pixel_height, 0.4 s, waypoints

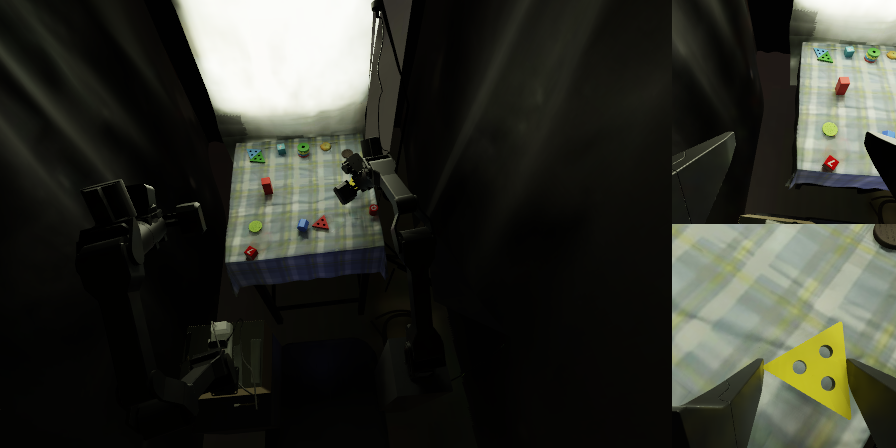R 33 876 705, -36 82 44, 77 0 63, 50. L -376 582 395, -14 64 76, 98 1 18, 86. Camera 933, -2 84 54, 100 3 0

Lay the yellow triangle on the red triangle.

R340209051499463500458 L166216351500500500500
